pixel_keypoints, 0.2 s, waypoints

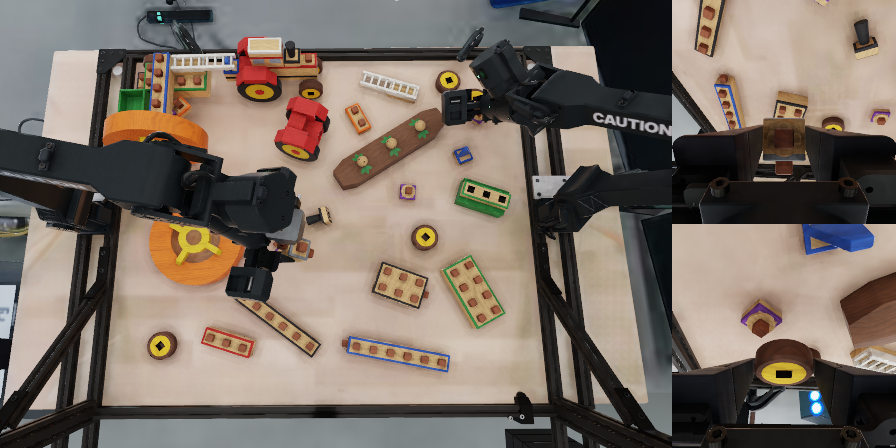R 285 -246 805, -8 -33 94, -99 13 -4, 51. L -70 36 603, 46 36 81, 17 -93 31, 31. Camera 805, 0 -20 -98

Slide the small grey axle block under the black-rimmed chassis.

R675327513656324511641325514 L402491500456526492453544508
